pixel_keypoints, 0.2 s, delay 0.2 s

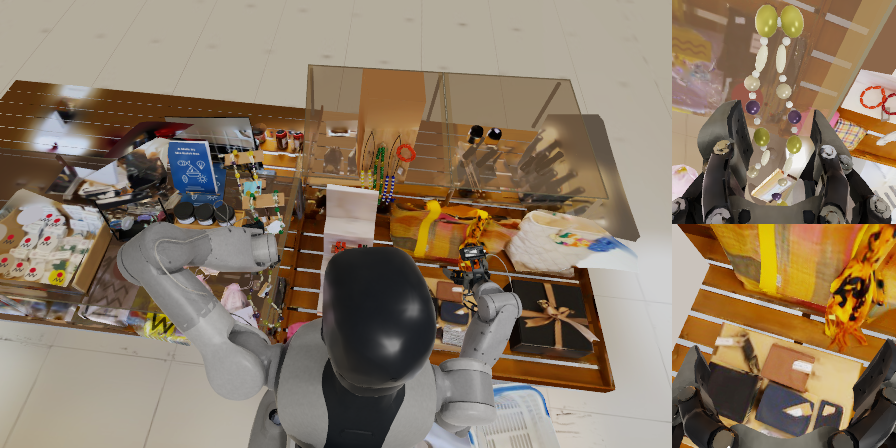R 421 142 1366, -15 -38 91, 99 -12 11, 126. L -229 131 1317, -9 25 96, 98 -18 13, 54. Camera 1491, 2 -53 -85

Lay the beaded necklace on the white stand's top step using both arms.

L426551499437558498423563501
